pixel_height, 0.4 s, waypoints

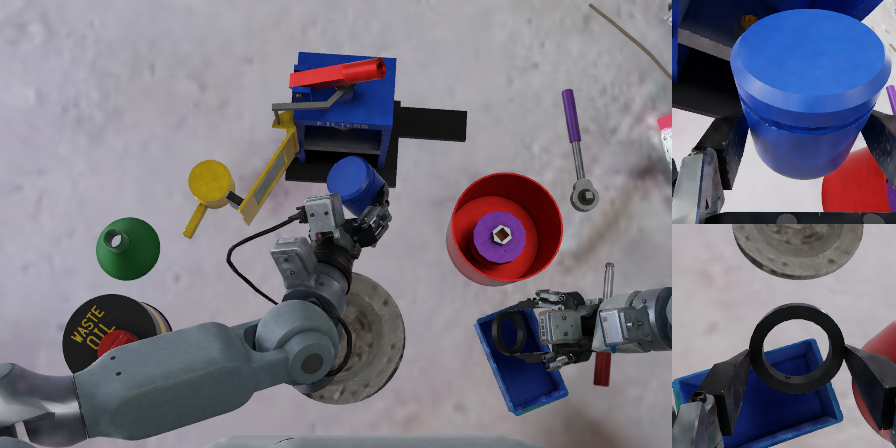R 253 1187 78, -60 80 -1, -10 -6 99, 61. L 38 1152 274, 28 60 75, 89 -46 4, 66. Camera 1329, 0 98 19, 100 0 0

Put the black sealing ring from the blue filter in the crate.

R532361100503474461459 L343174149526505550460
